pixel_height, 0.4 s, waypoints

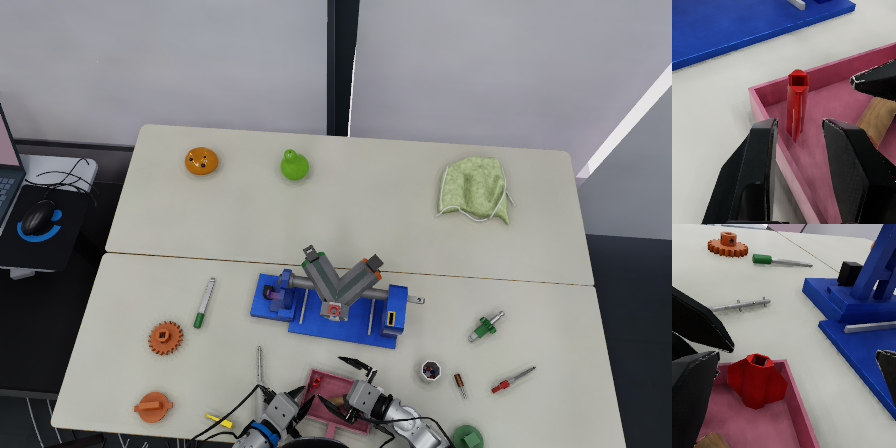R -6 1038 191, -84 17 51, 49 -16 86, 81. L -59 1067 165, 62 37 70, 75 0 -66, 23. Camera 1109, 0 88 47, 100 0 0

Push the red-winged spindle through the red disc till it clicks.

R332378071500500500501 L310391033499500502497
